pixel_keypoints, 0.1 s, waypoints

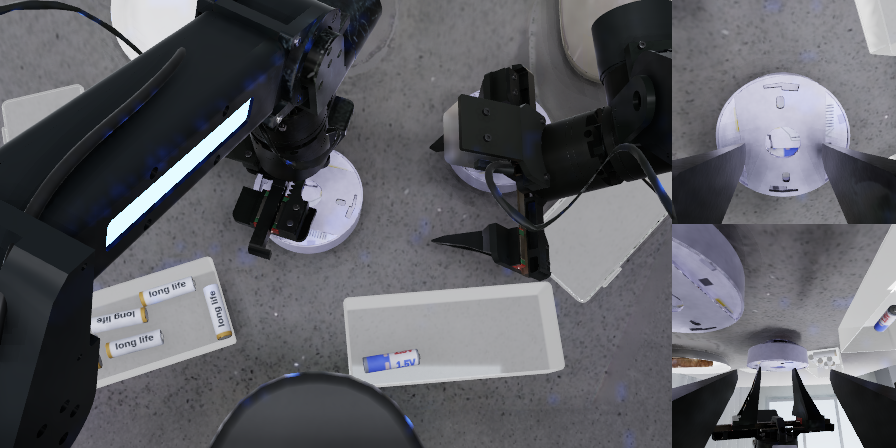R 93 -26 676, -75 21 63, -2 94 -34, 82. L -29 -30 703, 3 33 94, -32 90 -30, 55. Camera 719, 0 -30 -95

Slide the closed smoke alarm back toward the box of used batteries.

R746384489604355481608522486 L412318498417461502438364496
